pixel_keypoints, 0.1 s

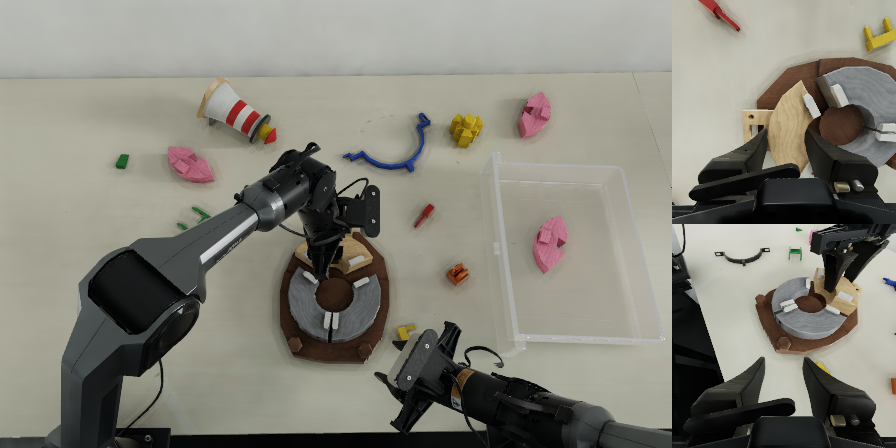R 84 206 750, -60 -4 80, 53 -77 36, 47. L -5 34 840, 15 42 89, -7 91 -41, 45. Camera 834, 0 -42 -91

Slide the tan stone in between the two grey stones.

R619742500546733501566679499 L486483497498554500501509494
